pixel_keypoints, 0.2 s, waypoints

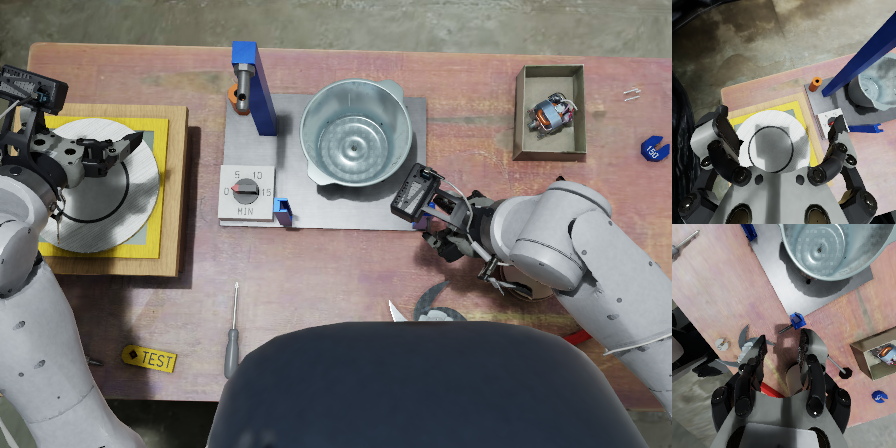R 144 -1 902, -41 -5 91, 50 -85 18, 43. L -319 -137 836, 22 -66 72, 96 28 -4, 121. Camera 1067, 0 -17 -98

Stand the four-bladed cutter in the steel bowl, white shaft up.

R658539499598569501613504501
